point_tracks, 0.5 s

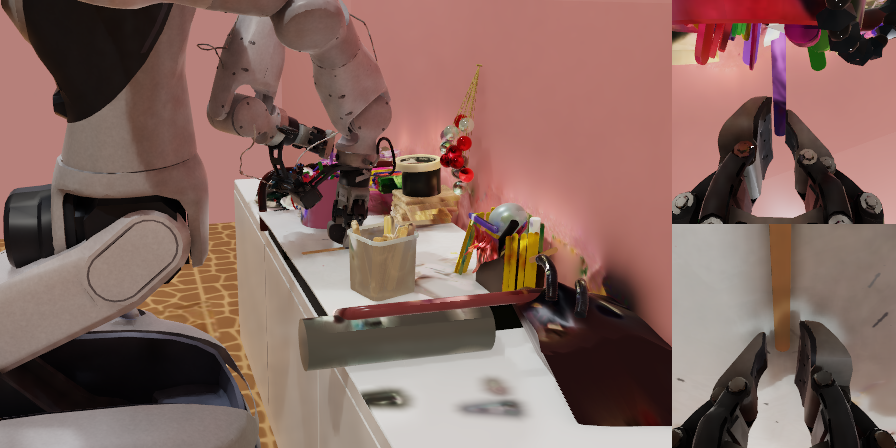R 19 35 1454, -13 96 23, -39 -26 88, 20. L -16 -162 1603, 68 17 71, -68 -21 70, 8. Camera 466, 0 -96 -29
0: (354.4, 179.9, 1.426)
1: (350.3, 245.6, 1.436)
2: (341.7, 239.5, 1.472)
10: (286.4, 130.7, 1.518)
11: (324.0, 144.8, 1.613)
12: (333.0, 146.6, 1.594)

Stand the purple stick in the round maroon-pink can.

0: (354.7, 181.2, 1.427)
1: (350.0, 246.5, 1.439)
2: (342.5, 241.0, 1.471)
10: (287.2, 140.9, 1.523)
11: (322.2, 154.1, 1.623)
12: (335.7, 157.1, 1.594)
